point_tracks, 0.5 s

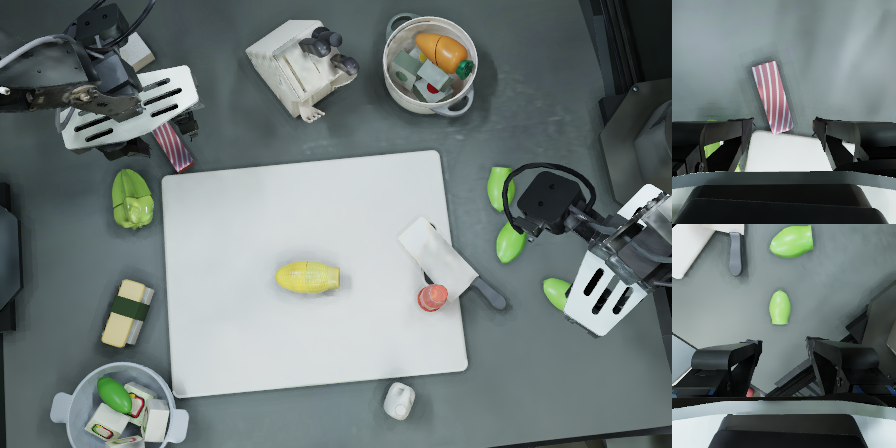R 285 63 737, 8 25 96, 60 -78 15, 42. L -203 -101 825, 12 13 98, 94 -34 -7, 49. Camera 846, 0 -20 -98
0: (638.1, 259.6, 0.621)
1: (584.2, 304.9, 0.732)
2: (615.6, 259.2, 0.742)
10: (126.1, 112.2, 0.707)
11: (194.5, 130.8, 0.823)
12: (141.7, 150.7, 0.828)

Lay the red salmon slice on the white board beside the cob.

0: (638.6, 260.1, 0.620)
1: (584.3, 305.8, 0.731)
2: (616.0, 259.5, 0.741)
10: (145.0, 107.4, 0.747)
11: (194.6, 130.8, 0.868)
12: (144.3, 155.3, 0.860)
